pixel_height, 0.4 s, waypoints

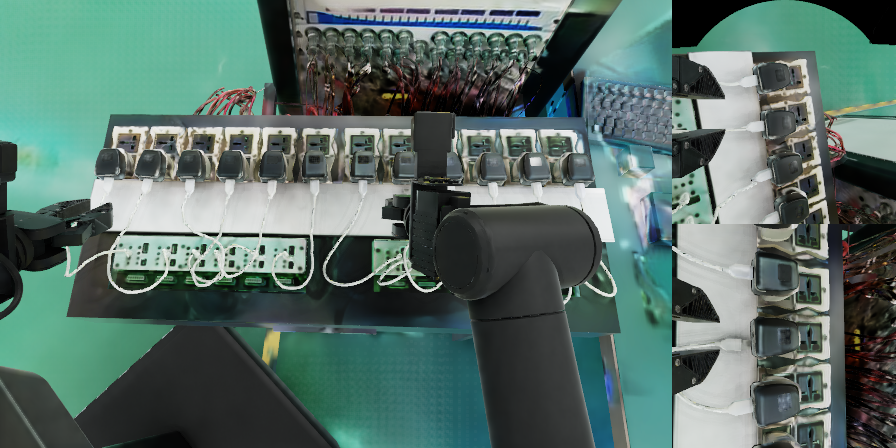R 116 650 272, 0 88 47, 100 1 -2, 26. L -354 607 248, 11 79 61, 98 0 -18, 30. Camera 724, 0 94 35, 100 0 0

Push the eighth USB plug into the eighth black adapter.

R413208067500500499501 L090215120503501499501
